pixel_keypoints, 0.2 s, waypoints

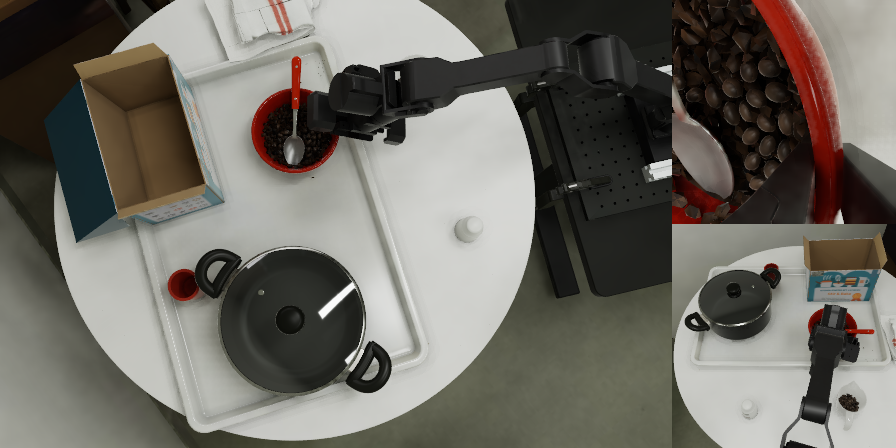R 1 -169 1101, -52 13 85, 86 9 51, 6. Camera 1138, -1 -15 -99

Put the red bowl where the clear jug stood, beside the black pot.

R543339494501379494511378491
